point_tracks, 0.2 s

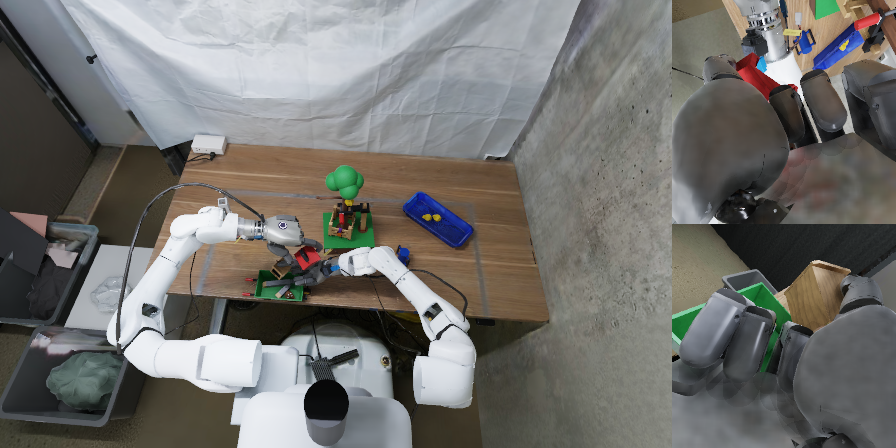R -189 148 1255, -93 4 -36, 30 -47 -83, 38, tips -32 -143 236, -30 -191 237, -7 -141 131, 15 -145 126, 32 -145 125. L -90 94 1120, 38 51 77, 84 -54 -5, 59, tips -54 127 240, -54 198 240, -17 134 146, 1 139 144, 16 149 121. Camera 1299, 2 -51 -86
0: (313.8, 265.2, 1.298)
1: (278.3, 271.2, 1.278)
2: (281.3, 264.8, 1.231)
3: (-0.032, -0.143, 0.236)
4: (-0.030, -0.191, 0.237)
5: (-0.007, -0.141, 0.131)
6: (0.015, -0.145, 0.126)
7: (0.032, -0.145, 0.125)
10: (286.6, 235.8, 1.027)
11: (316.8, 248.1, 1.118)
12: (294.9, 262.3, 1.122)
13: (-0.054, 0.127, 0.240)
14: (-0.054, 0.198, 0.240)
15: (-0.017, 0.134, 0.146)
16: (0.001, 0.139, 0.144)
17: (0.016, 0.149, 0.121)

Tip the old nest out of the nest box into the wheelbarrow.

0: (312.9, 261.3, 1.294)
1: (278.5, 269.4, 1.268)
2: (278.9, 267.8, 1.250)
3: (-0.032, -0.142, 0.236)
4: (-0.029, -0.191, 0.237)
7: (0.032, -0.144, 0.125)
10: (286.6, 235.9, 1.027)
11: (310.7, 252.0, 1.119)
12: (300.9, 258.4, 1.121)
